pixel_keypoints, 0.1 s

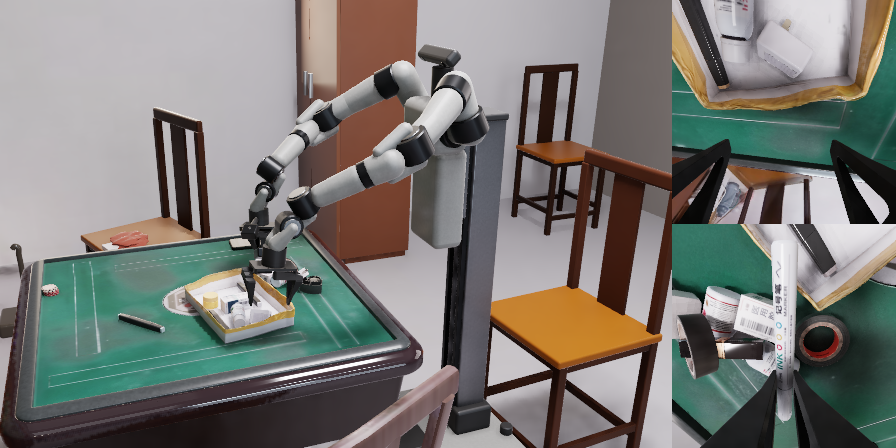R -215 88 2006, 4 97 23, -98 -1 19, 14. L -158 182 1657, -11 97 24, 93 2 36, 88. Camera 840, 0 -94 -34

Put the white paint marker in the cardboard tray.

R419485485426546488418546485 L448543482468613484421618483
